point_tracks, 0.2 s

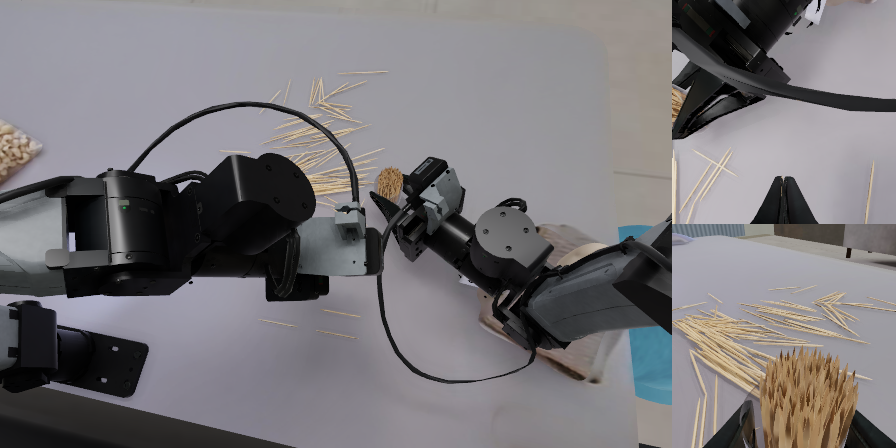R 72 -47 562, -68 -59 45, 71 -68 19, 38. L 8 34 473, 66 10 74, 4 98 -17, 2. Camera 550, -10 -36 -93
0: (458.6, 242.4, 0.509)
1: (373.4, 203.8, 0.557)
2: (402.5, 175.8, 0.568)
10: (259.6, 247.2, 0.383)
11: (343.0, 262.9, 0.471)
12: (342.1, 244.2, 0.474)

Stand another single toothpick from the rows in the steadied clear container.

0: (459.7, 242.8, 0.509)
1: (376.6, 203.0, 0.560)
2: (402.0, 178.7, 0.569)
10: (244.9, 227.9, 0.385)
11: (348.6, 230.7, 0.452)
12: (344.4, 212.6, 0.457)
